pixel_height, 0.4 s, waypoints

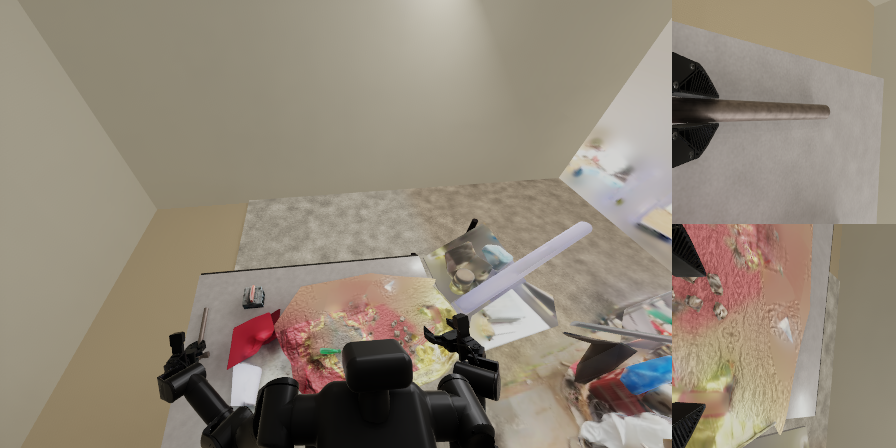R 399 1099 492, -25 60 76, 96 2 30, 103. L -654 1252 468, -13 71 69, 98 0 18, 22. Camera 1276, -1 71 71, 100 1 0

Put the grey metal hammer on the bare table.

L201345018500500499527
